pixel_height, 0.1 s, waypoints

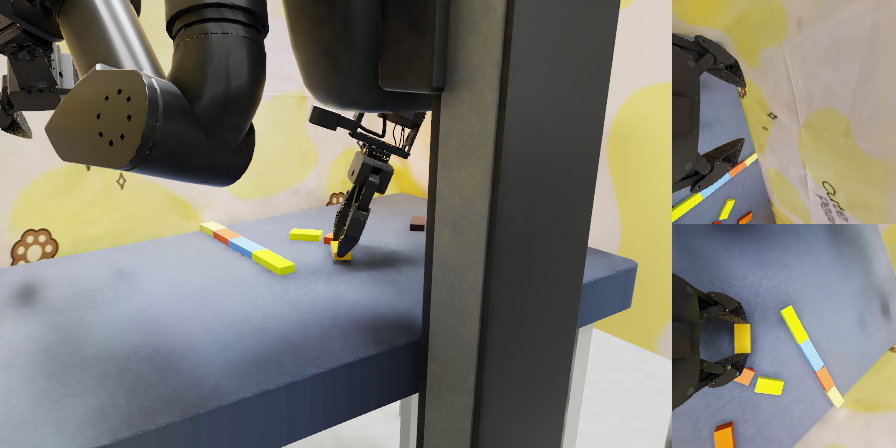R 5 314 901, -37 93 -4, -11 0 99, 56. L -404 119 848, -22 61 76, 95 -3 30, 92. Camera 332, 0 29 96, 100 0 0

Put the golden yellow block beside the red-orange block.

R338250014500500500492
